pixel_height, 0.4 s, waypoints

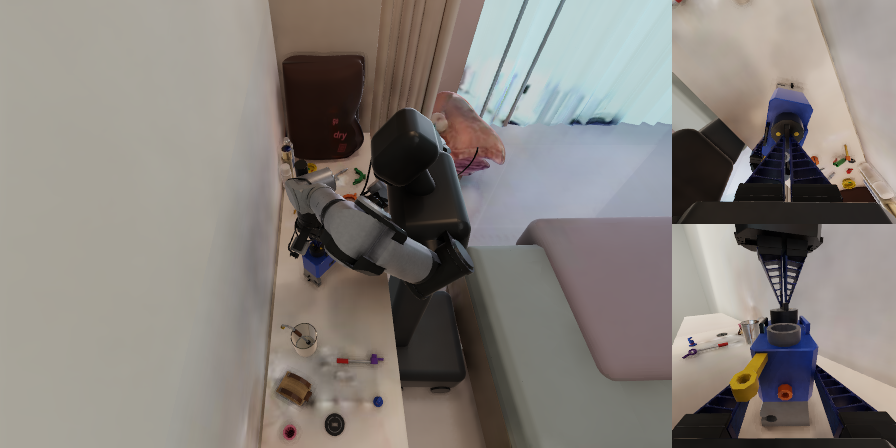R -9 1017 690, -66 -1 -75, -75 0 66, 76. L -61 935 632, 0 100 0, -89 0 46, 8. Camera 1118, 0 79 61, 100 0 0

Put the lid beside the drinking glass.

R333244101500500500459 L317244184500424501492
